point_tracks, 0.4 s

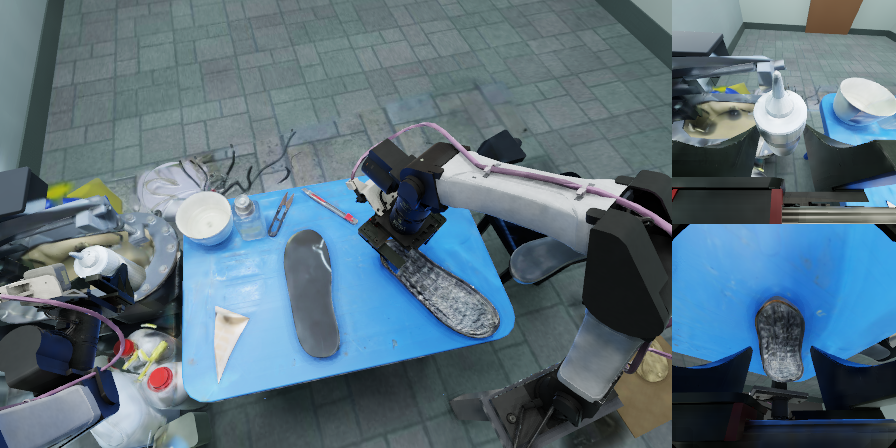R 142 56 695, -6 42 90, 72 -61 33, 87. L -425 89 642, -21 -81 54, 97 -23 4, 62. Camera 860, 0 -47 -88
0: (425.2, 226.9, 0.587)
1: (389.7, 269.8, 0.677)
2: (424.8, 235.3, 0.713)
10: (92.8, 337.3, 0.577)
11: (125.9, 267.2, 0.643)
12: (80.8, 277.7, 0.640)

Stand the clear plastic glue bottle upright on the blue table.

10: (103.6, 334.8, 0.535)
11: (125.8, 262.5, 0.599)
12: (100.9, 267.4, 0.596)
